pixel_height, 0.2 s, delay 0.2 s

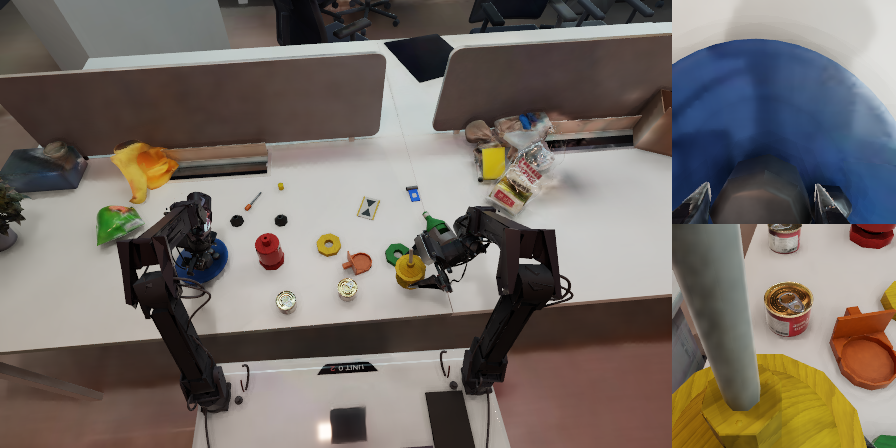R 170 817 412, -86 48 -18, -20 0 98, 74. L -409 877 493, -30 95 3, 10 0 100, 49. Camera 913, -2 82 57, 100 2 0

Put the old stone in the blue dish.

R409272096500500500459 L201258038500500500519
